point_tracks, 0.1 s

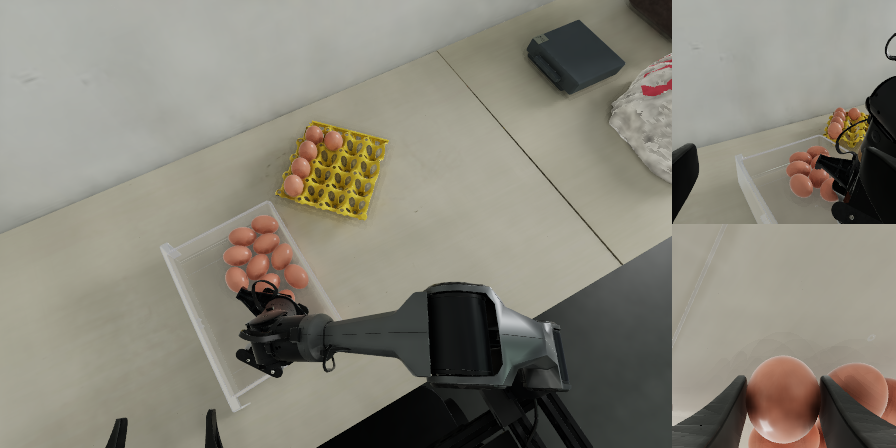R -105 160 717, -8 1 100, -87 -48 -6, 42. L -210 250 449, -8 -91 40, 99 -3 12, 99. Camera 755, -1 -39 -92
0: (277.7, 320.9, 0.597)
1: (296.8, 312.4, 0.719)
2: (268.9, 297.7, 0.715)
10: (154.6, 549.5, 0.401)
11: (215.8, 421.2, 0.457)
12: (114.8, 431.1, 0.442)

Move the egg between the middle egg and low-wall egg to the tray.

0: (284.3, 303.3, 0.567)
1: (295.1, 300.0, 0.689)
2: (270.8, 283.1, 0.682)
10: (154.5, 549.6, 0.401)
11: (215.6, 421.3, 0.456)
12: (114.6, 431.2, 0.442)
